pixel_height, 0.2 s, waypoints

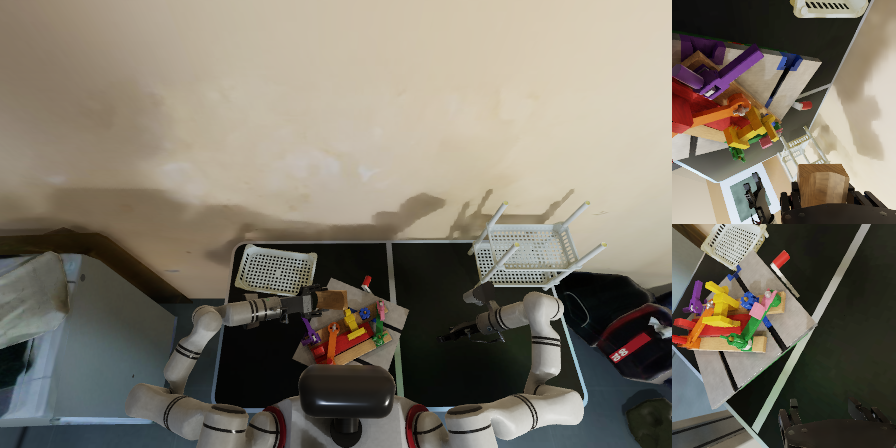R 340 1166 281, -50 87 1, 75 43 50, 62. L -38 1052 354, 86 42 29, -7 -45 89, 52. Camera 1329, 0 87 50, 100 0 0

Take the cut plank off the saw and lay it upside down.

R451336155505487487501 L317295258486489507459
